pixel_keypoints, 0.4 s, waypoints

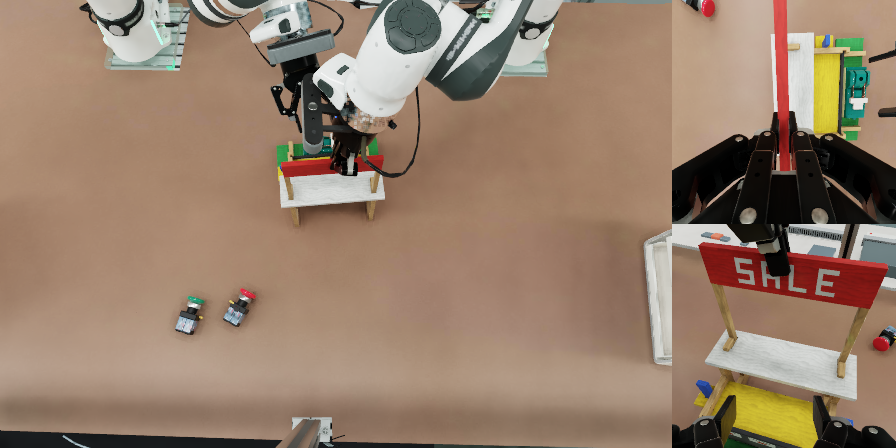R -41 -208 932, 26 89 37, -94 31 -11, 68. L 0 -115 831, -24 34 91, -6 -94 34, 11. Camera 1033, 0 -34 -94

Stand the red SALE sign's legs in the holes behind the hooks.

R464265501499344500462360501 L517360504500404502501418506
